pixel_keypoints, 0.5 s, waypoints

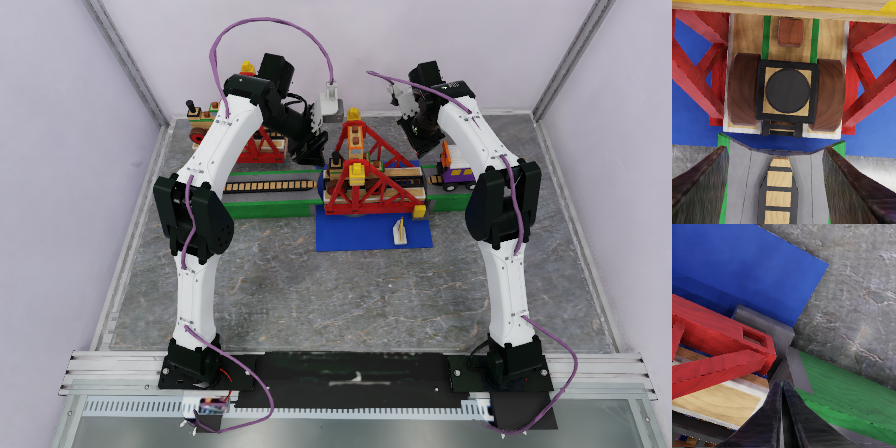R 211 -183 955, -7 11 99, 88 -47 11, 0. L -33 -161 853, 75 27 61, 8 87 -48, 45. Camera 850, -3 -49 -87

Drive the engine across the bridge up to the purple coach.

R597370500578396500585391500 L450370520494417511494388508
